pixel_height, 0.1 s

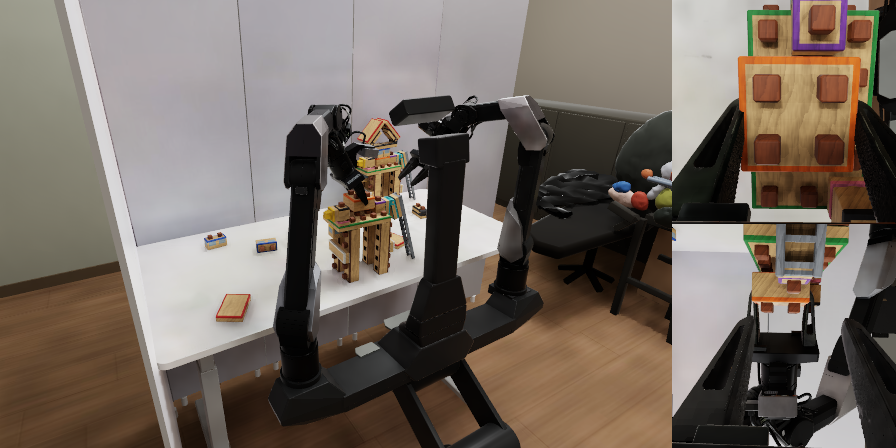R 201 357 1102, -72 59 -37, 46 1 -89, 50. L 60 390 1045, 44 87 22, 44 0 -90, 63. Camera 613, 0 41 91, 100 0 0

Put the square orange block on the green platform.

R408179255500500500502 L359197220500500500460
